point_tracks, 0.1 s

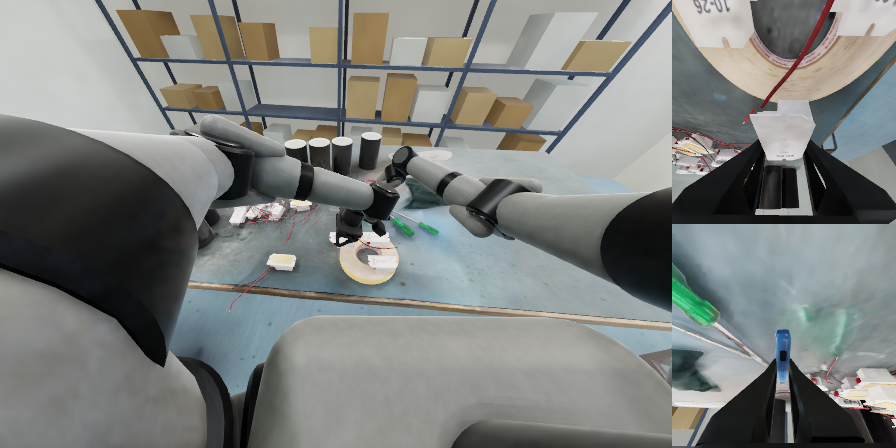R 157 -70 756, 1 44 90, -100 3 -1, 13. L 11 46 588, -35 65 67, -1 72 -70, 42. Base. Camera 547, 1 -69 -72
0: (381.2, 188.3, 0.649)
1: (379.1, 206.5, 0.756)
2: (370.9, 206.7, 0.756)
10: (355.7, 212.1, 0.507)
11: (339.6, 246.6, 0.567)
12: (339.6, 231.4, 0.610)
base: (0.000, 0.000, 0.000)

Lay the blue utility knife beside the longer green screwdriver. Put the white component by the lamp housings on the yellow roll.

0: (379.9, 190.8, 0.656)
1: (376.2, 208.7, 0.763)
2: (371.3, 208.9, 0.763)
10: (358.4, 215.3, 0.511)
11: (342.0, 244.1, 0.584)
12: (342.0, 239.2, 0.598)
